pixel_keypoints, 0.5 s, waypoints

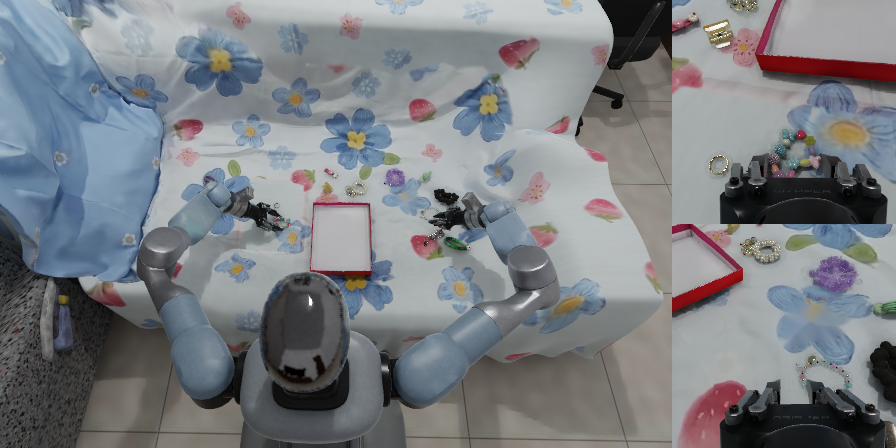R 353 -17 1510, -47 3 88, 65 -66 37, 29. L -209 -5 1557, 61 28 74, 18 86 -47, 57. Camera 1365, 0 -49 -87

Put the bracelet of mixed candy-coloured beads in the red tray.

R620491500591501499601486501 L418470464443492472442479460
